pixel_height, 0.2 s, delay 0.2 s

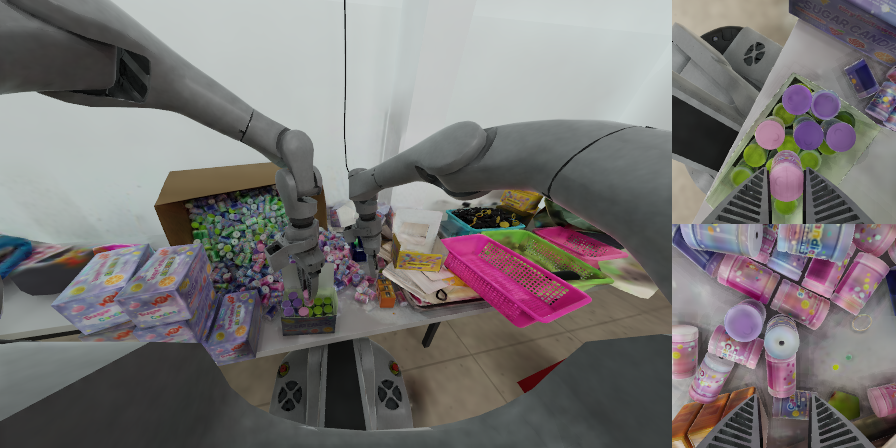R 157 537 553, 20 98 -6, 28 0 96, 40. L -80 462 386, 0 100 -1, -63 1 77, 27. Base. Camera 603, 0 50 86, 100 0 0

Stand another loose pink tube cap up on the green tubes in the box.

R374272058500500500501 L309294133500500500497 B500500500
